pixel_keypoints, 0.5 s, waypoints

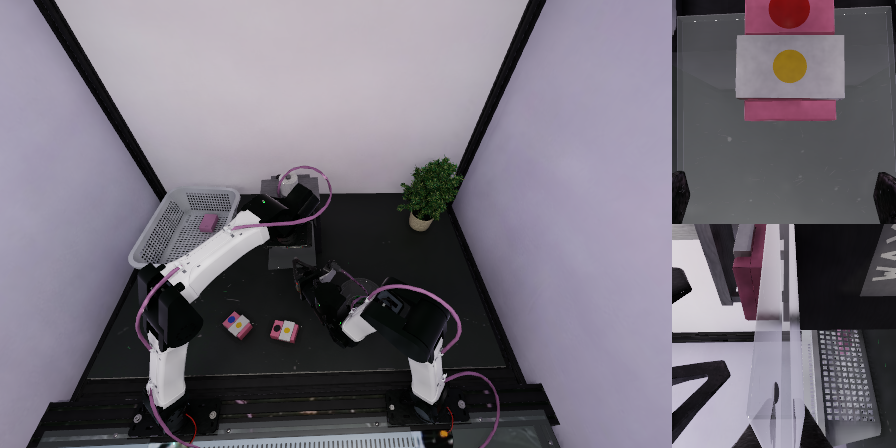R -114 113 820, -54 -65 54, -3 65 76, 8. L -131 41 813, -8 20 98, 100 -2 8, 80. Camera 847, 2 -65 -76

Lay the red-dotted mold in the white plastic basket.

R482607500460556504461562496 L454516570471524561440525560
